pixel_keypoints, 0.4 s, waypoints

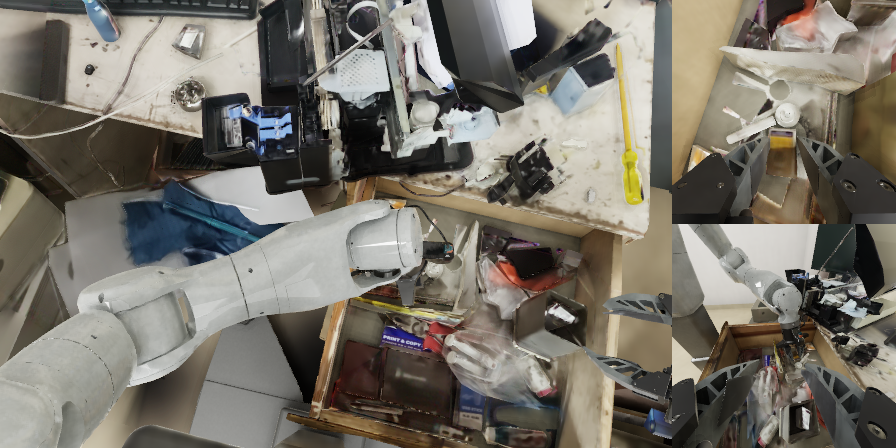R 317 127 644, -79 -22 57, 44 -86 28, 55. L 139 71 952, 32 20 93, 2 98 -22, 30. Camera 786, 0 -31 -95

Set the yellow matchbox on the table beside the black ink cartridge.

R875716502758702501775620499 L560542506573574508571541505
